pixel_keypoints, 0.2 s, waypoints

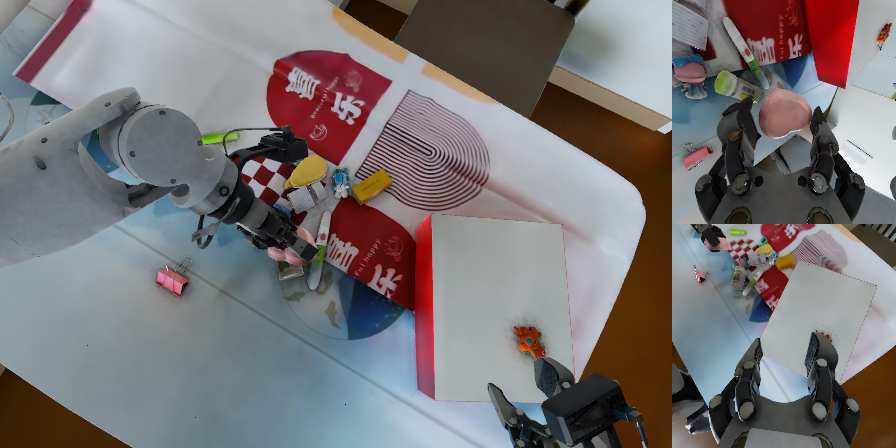R 218 187 520, -37 -55 75, 91 -36 19, 62. L -63 28 615, 53 46 72, 68 28 -68, 70. Camera 754, 0 -22 -97

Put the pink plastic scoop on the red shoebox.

R750880498639770488699724494 L399479475479557469443532471
